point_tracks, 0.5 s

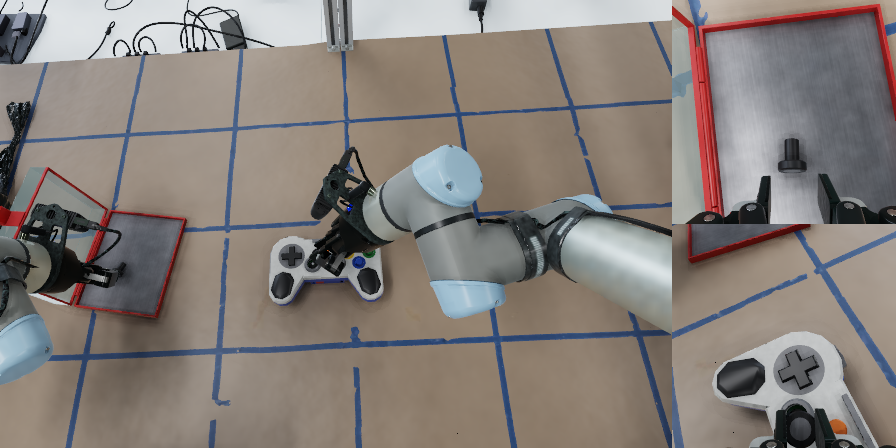R -27 46 777, -53 33 78, 33 -77 55, 22. L -419 90 837, 13 16 98, 96 22 -16, 34. Camera 823, -6 -41 -91
0: (360.5, 228.3, 0.683)
1: (315.4, 261.5, 0.766)
2: (324.2, 241.7, 0.788)
10: (56.7, 269.2, 0.719)
11: (117.6, 277.3, 0.832)
12: (91.2, 270.3, 0.841)

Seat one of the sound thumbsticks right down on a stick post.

0: (365.0, 242.4, 0.674)
1: (324.3, 263.1, 0.770)
2: (327.0, 252.1, 0.778)
10: (56.8, 269.3, 0.719)
11: (117.8, 277.3, 0.832)
12: (91.2, 270.3, 0.841)
